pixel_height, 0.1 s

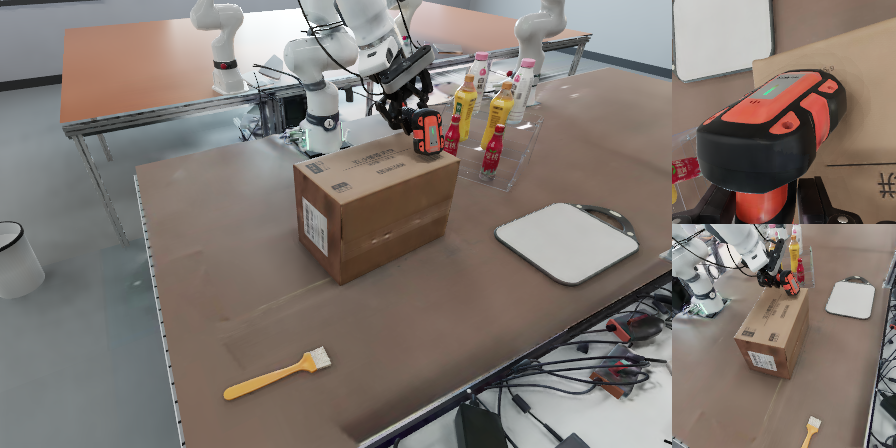R 197 367 889, 50 86 9, -79 49 -37, 38. Camera 665, 0 61 80, 100 0 0

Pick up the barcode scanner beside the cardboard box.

R406122308501500500462
